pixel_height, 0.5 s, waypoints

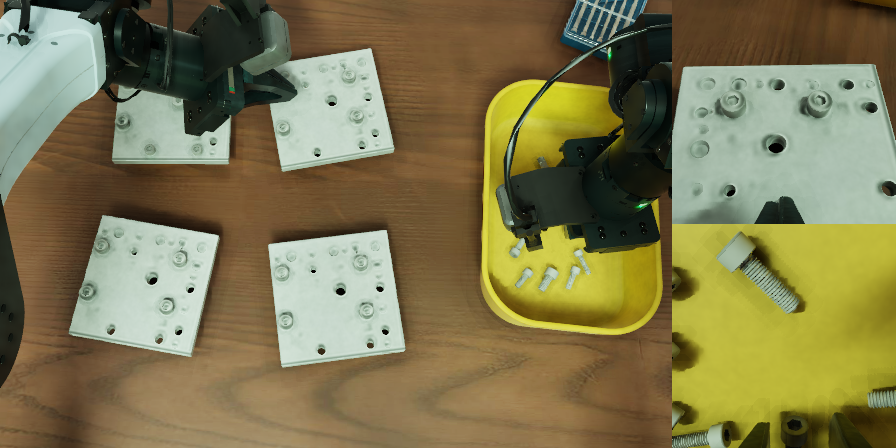R 246 685 222, -3 100 -3, -14 3 99, 20. L -41 639 337, 81 58 8, 12 -2 -99, 0. Camera 712, 2 95 30, 100 -2 0

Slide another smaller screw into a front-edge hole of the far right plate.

R571227016497501499499 L281092073
